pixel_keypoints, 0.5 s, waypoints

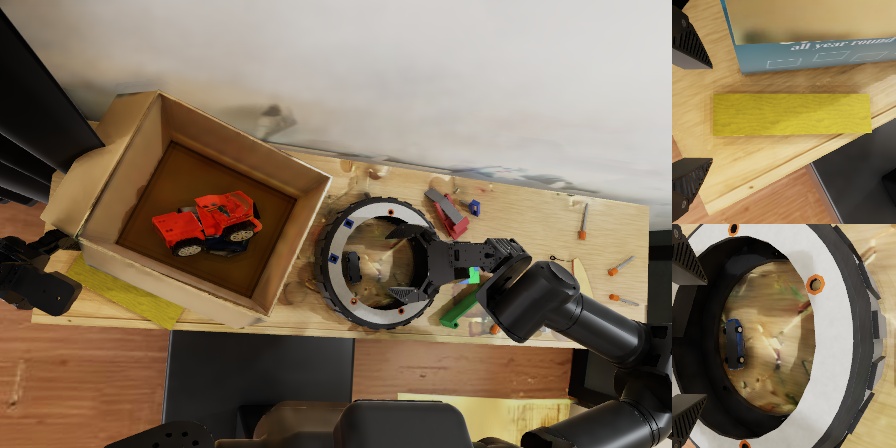R 105 82 979, -71 8 70, 4 100 -7, 98. L -474 76 819, -8 7 99, -51 86 -10, 82. Camera 1019, 28 -7 -96

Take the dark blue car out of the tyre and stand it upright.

R563561575517528566523602569 L188568500213602501244530500
